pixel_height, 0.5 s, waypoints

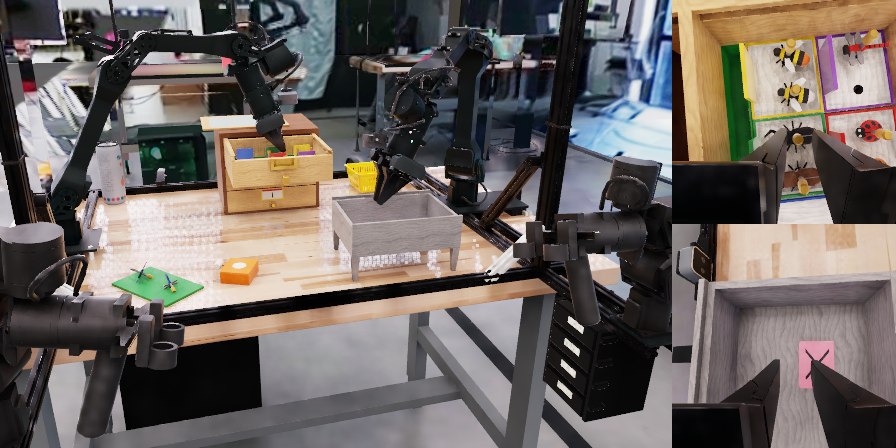R 87 367 1103, -43 87 -23, -23 15 96, 18. L -125 320 1329, 38 92 5, 15 0 -99, 17. Camera 503, 0 36 93, 100 0 0

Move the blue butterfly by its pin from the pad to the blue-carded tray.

R380197136500500500501 L273137212499500501501
